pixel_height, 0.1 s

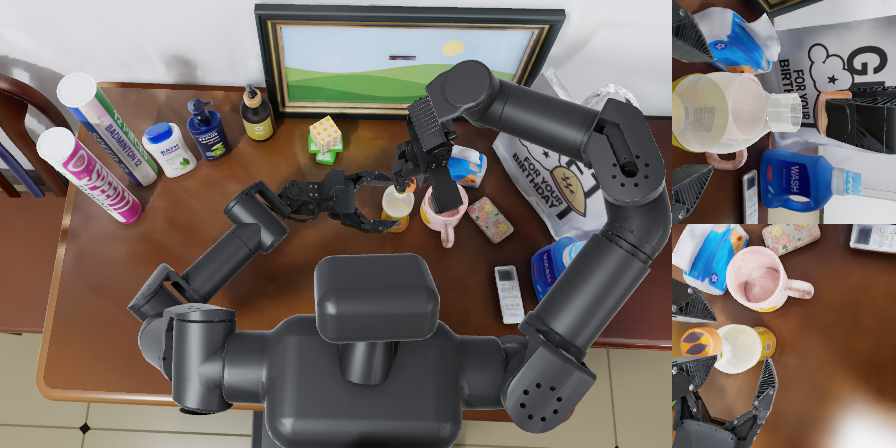R 147 1112 426, 0 100 0, -96 0 -29, 32. L 138 1232 426, 96 27 4, 5 -1 -100, 90. Camera 1352, 0 96 29, 100 0 0

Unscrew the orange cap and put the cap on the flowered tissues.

R429186227500496499483 L398202124501500499512
